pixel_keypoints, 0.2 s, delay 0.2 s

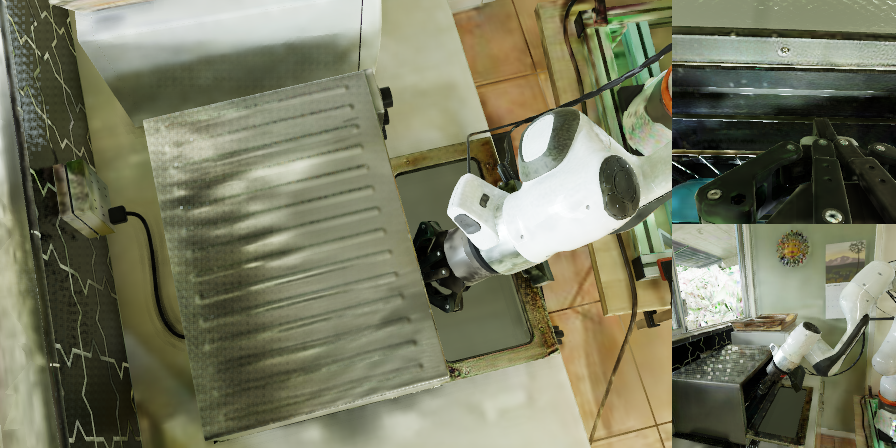R 95 81 1033, -60 35 72, 24 94 -25, 0. Camera 1153, 0 -26 -96

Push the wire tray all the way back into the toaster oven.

R642545495576576495579597495
